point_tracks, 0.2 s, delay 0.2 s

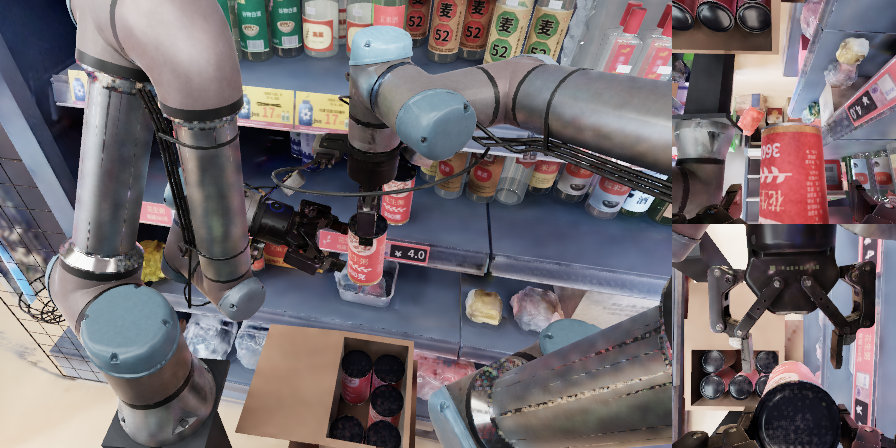R 56 6 758, 0 74 68, 17 -67 73, 66. L 21 43 798, 93 33 14, 13 -67 73, 88. Camera 373, 0 -74 -67
0: (372.5, 169.5, 0.676)
1: (365.7, 245.0, 0.726)
2: (371.4, 211.0, 0.789)
10: (284.5, 225.6, 0.782)
11: (351.1, 227.6, 0.838)
12: (344.6, 270.1, 0.759)

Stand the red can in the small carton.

0: (377.1, 191.4, 0.676)
1: (371.6, 256.6, 0.741)
2: (374.3, 237.7, 0.774)
10: (265.4, 220.9, 0.786)
11: (332.6, 222.9, 0.843)
12: (324.9, 264.5, 0.765)
